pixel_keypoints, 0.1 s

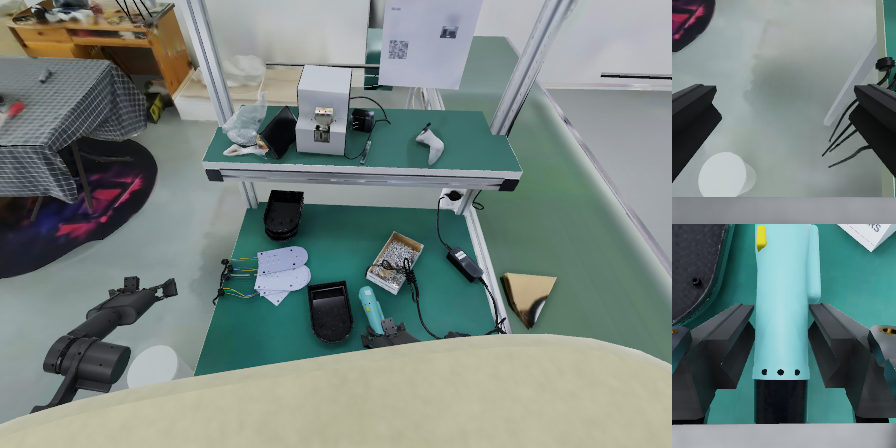R 110 274 836, -15 3 99, 97 -20 15, 35. L -482 160 853, -11 -15 98, 99 -10 10, 78. Base. Head -8 51. Camera 878, 0 -63 -78

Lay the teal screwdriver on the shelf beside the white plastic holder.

R560668457541647467549644460 L298615500339586500301592500 B500500500 E500500
